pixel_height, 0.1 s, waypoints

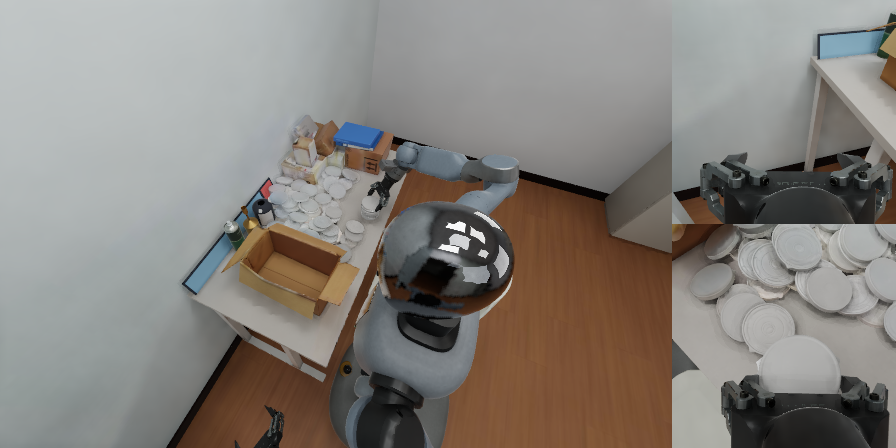R 162 981 839, -42 90 -14, -31 0 95, 85. L -240 958 20, -62 57 53, 64 -1 77, 103. Camera 1071, 0 80 60, 100 0 0

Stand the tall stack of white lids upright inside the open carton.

R371205096500500500476
